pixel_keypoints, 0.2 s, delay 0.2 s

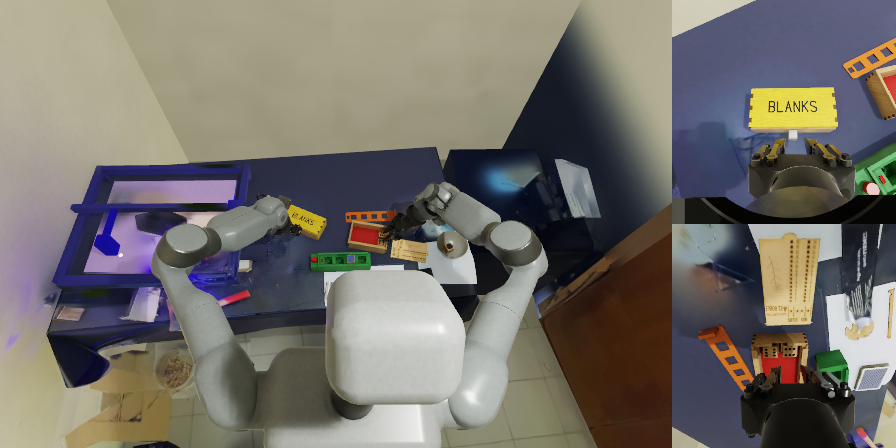R 177 44 1439, -50 39 78, -18 83 -53, 34. L -152 25 1469, 17 17 97, 90 37 -22, 34. Camera 1347, -1 -50 -86

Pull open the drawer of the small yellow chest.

R569499500549511498547525502 L451502517466513517455507515
